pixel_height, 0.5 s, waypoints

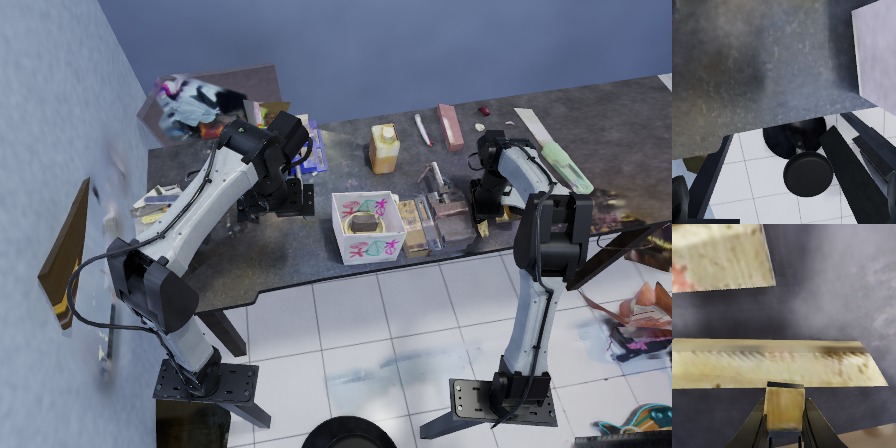R 362 893 552, 5 100 -2, -4 -2 -100, 17. L -109 707 439, 6 99 11, 100 -7 5, 98. Camera 927, 0 86 51, 100 0 0

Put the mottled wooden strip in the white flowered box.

R489189154509456503483 L282216220500500500501
